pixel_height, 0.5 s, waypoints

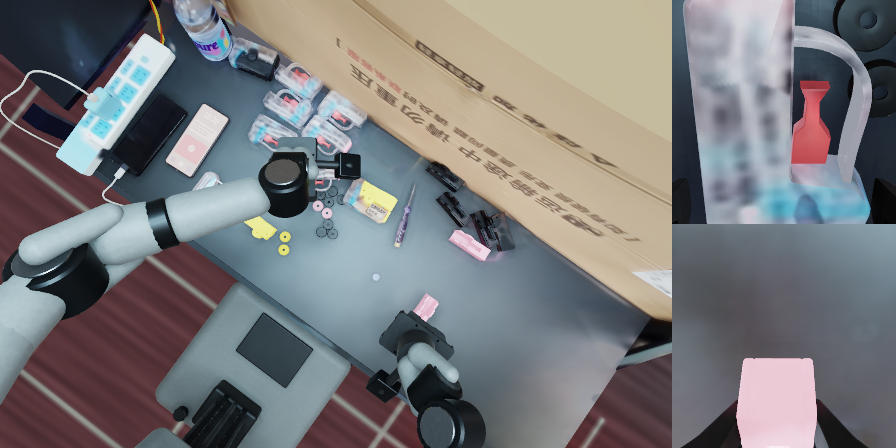R 129 768 -117, 16 96 24, -81 -1 59, 22. L -78 810 156, 0 100 0, 0 0 -100, 66. Camera 834, -1 100 8, 100 1 0

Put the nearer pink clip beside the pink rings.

R405349028499500499490 L301176024500500500501
